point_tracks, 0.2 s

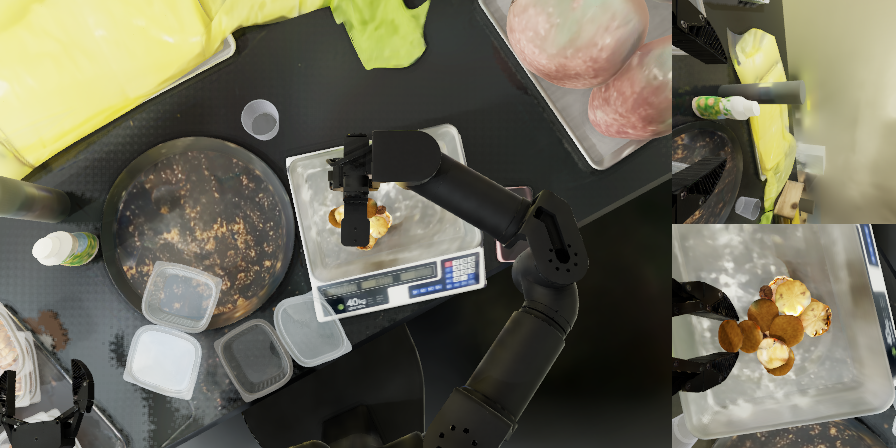R 35 -77 1288, 1 6 100, -100 -1 1, 38. L -495 227 1115, -16 -93 32, 99 -17 -1, 105. Camera 1396, 0 -5 -100
0: (355.3, 176.1, 1.168)
1: (369.1, 184.4, 1.288)
2: (339.2, 184.3, 1.288)
10: (44.0, 431.7, 1.077)
11: (79.4, 352.0, 1.115)
12: (6.6, 364.3, 1.116)

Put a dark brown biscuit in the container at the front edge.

0: (355.3, 176.1, 1.163)
1: (367.4, 184.5, 1.282)
2: (340.8, 184.3, 1.283)
